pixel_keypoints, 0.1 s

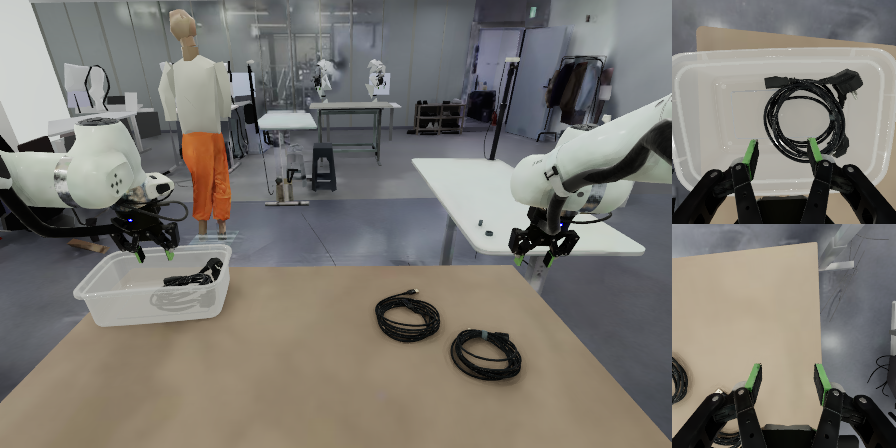R 490 96 829, 2 79 61, 100 3 -8, 61. L -445 83 823, -3 78 62, 99 -7 13, 59. Camera 578, 0 -90 -43

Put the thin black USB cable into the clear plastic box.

R712501500678557500712559500 L316490487347547484318549491
